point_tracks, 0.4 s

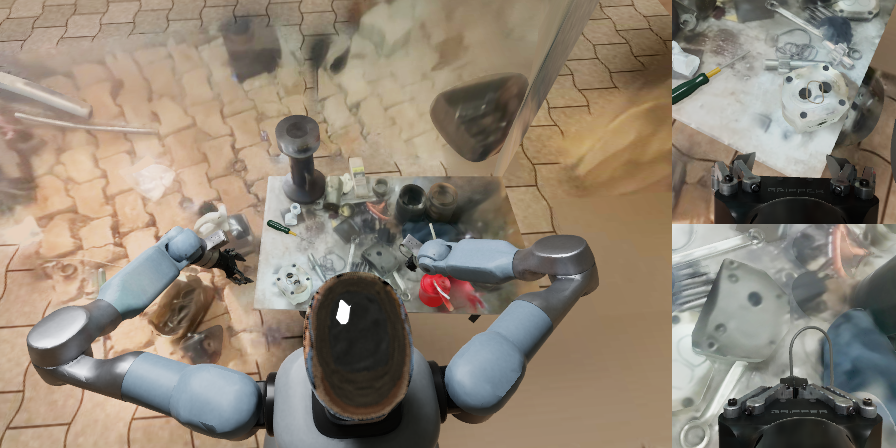R 263 124 1434, -5 11 99, 63 -77 12, 1. L -281 150 1298, 40 32 86, 40 78 -48, 79. Camera 1370, -2 -51 -86
0: (418.9, 258.3, 1.315)
1: (408.4, 261.4, 1.432)
2: (412.1, 256.7, 1.435)
10: (224.5, 261.9, 1.195)
11: (253.0, 284.0, 1.274)
12: (243.8, 258.2, 1.321)

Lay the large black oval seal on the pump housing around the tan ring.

0: (418.0, 257.9, 1.309)
1: (407.6, 261.0, 1.427)
2: (411.0, 256.5, 1.429)
10: (224.2, 262.0, 1.195)
11: (252.9, 284.2, 1.274)
12: (243.5, 258.1, 1.322)
